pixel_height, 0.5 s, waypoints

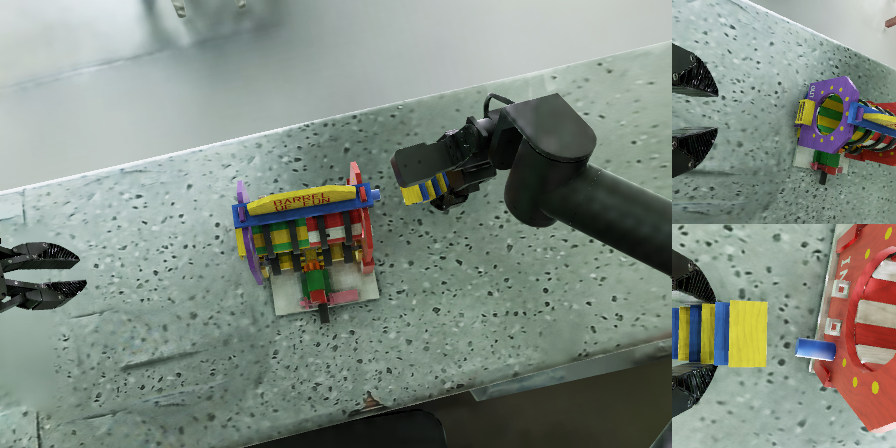R 160 955 386, -21 97 10, -32 -16 93, 50. L -352 806 197, 52 82 23, 40 0 -91, 27. Camera 1018, 0 95 31, 100 0 0

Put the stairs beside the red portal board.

R415202064488509503457 L070275212500500500501
